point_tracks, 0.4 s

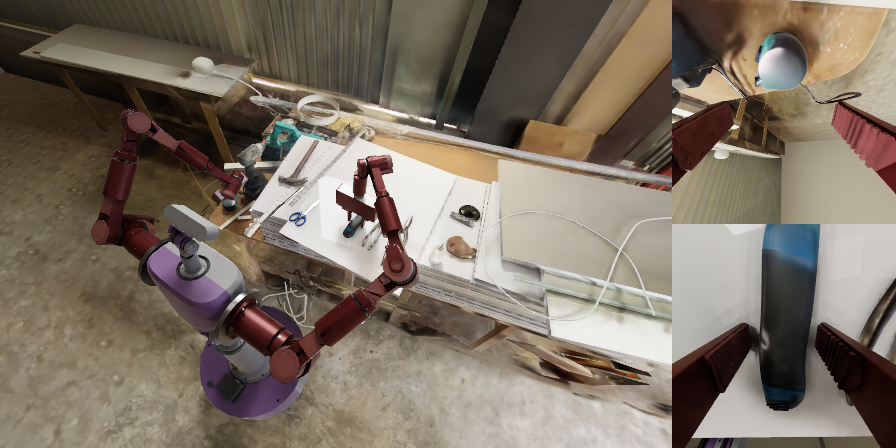R 80 -12 1203, 0 56 83, 84 44 -30, 53. L -520 -139 1462, -46 16 88, -62 65 -44, 85. Camera 1241, 0 -57 -82
0: (358.2, 202.0, 1.104)
1: (348.3, 216.9, 1.214)
2: (364.6, 225.2, 1.192)
10: (230.3, 188.1, 1.357)
11: (217.7, 201.5, 1.439)
12: (234.9, 188.0, 1.485)

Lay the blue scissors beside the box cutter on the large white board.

0: (356.8, 198.8, 1.088)
1: (346.9, 214.2, 1.198)
2: (363.3, 222.5, 1.176)
10: (230.3, 188.1, 1.357)
11: (217.7, 201.5, 1.439)
12: (234.9, 187.9, 1.485)
